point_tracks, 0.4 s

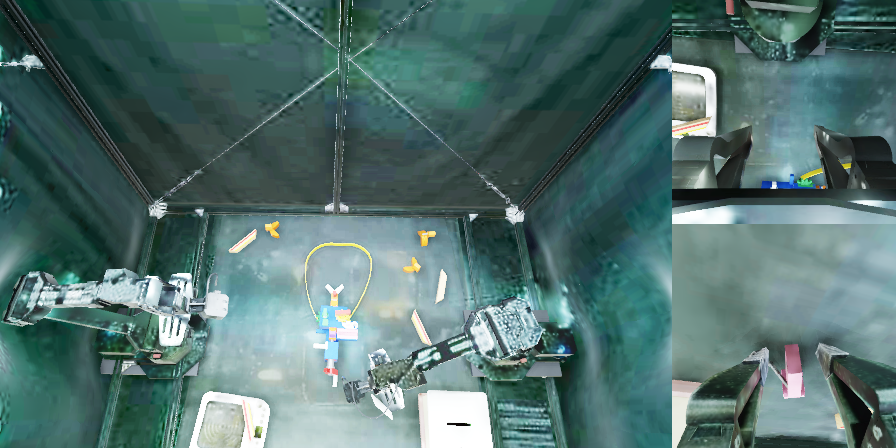R 156 434 1143, 22 38 90, -30 -85 44, 33. L -334 216 951, 7 43 90, -1 -90 43, 51. Camera 1231, 2 -44 -90
0: (387.6, 379.3, 1.035)
1: (396.0, 391.3, 1.131)
2: (389.1, 371.7, 1.154)
10: (168.0, 304.7, 0.843)
11: (192.7, 302.8, 0.967)
12: (188.3, 333.9, 0.936)

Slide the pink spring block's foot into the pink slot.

0: (387.6, 379.3, 1.040)
1: (396.5, 390.9, 1.136)
2: (389.6, 371.6, 1.159)
10: (167.9, 304.7, 0.843)
11: (192.7, 302.7, 0.967)
12: (188.3, 334.1, 0.935)
